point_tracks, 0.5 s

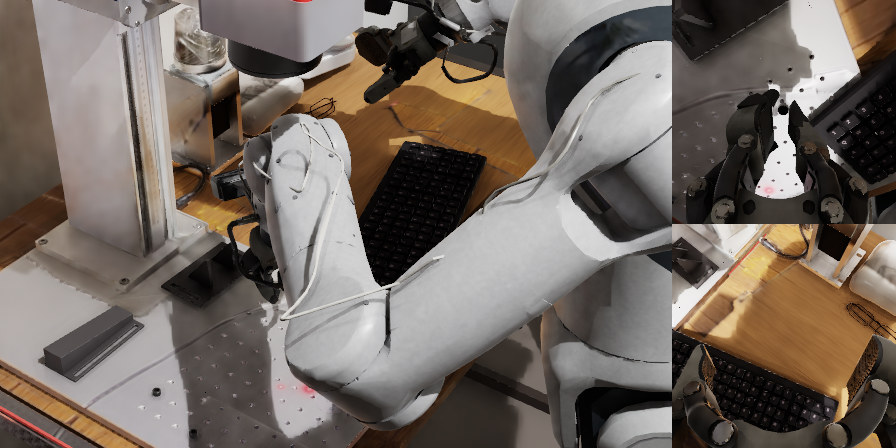R 34 -207 1481, -82 48 32, -5 -62 78, 121. L -76 74 1324, -14 57 81, 90 -27 35, 8. Camera 921, 0 -80 -61
0: (432.4, 32.1, 1.442)
1: (364.1, 103.9, 1.426)
2: (356.9, 53.1, 1.536)
10: (285.8, 228.5, 1.227)
11: (285.8, 279.5, 1.329)
12: (265.5, 285.8, 1.319)

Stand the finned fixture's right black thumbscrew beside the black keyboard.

10: (282.2, 217.2, 1.252)
11: (279.6, 269.0, 1.352)
12: (265.4, 273.4, 1.345)
